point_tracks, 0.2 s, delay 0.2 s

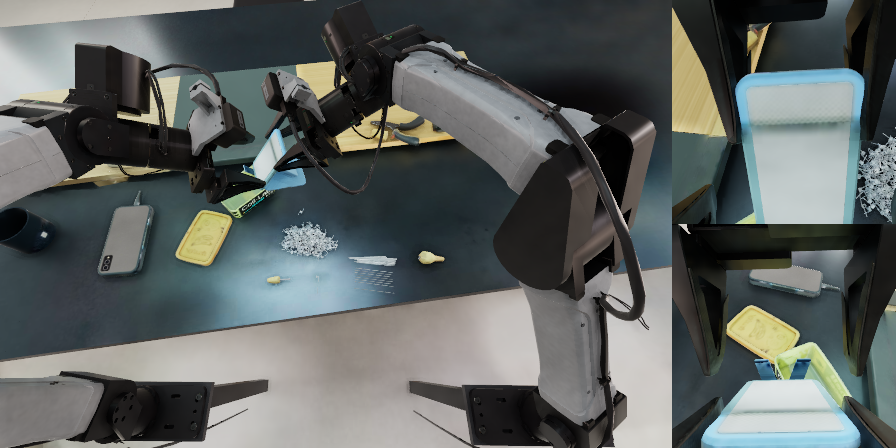R -93 -119 472, -85 42 32, -31 -89 34, 59. L -137 -104 476, 76 -1 65, 28 91 -31, 85. Camera 518, -1 -44 -90
0: (342.4, 109.0, 0.433)
1: (284.1, 170.0, 0.458)
2: (272.4, 130.4, 0.485)
10: (166.7, 148.4, 0.397)
11: (257.4, 188.1, 0.460)
12: (244.9, 133.3, 0.492)

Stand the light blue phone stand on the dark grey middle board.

0: (342.4, 109.0, 0.433)
1: (280.9, 159.3, 0.465)
2: (275.3, 140.2, 0.478)
10: (183.1, 155.4, 0.420)
11: (267.3, 191.9, 0.483)
12: (253.5, 140.7, 0.517)
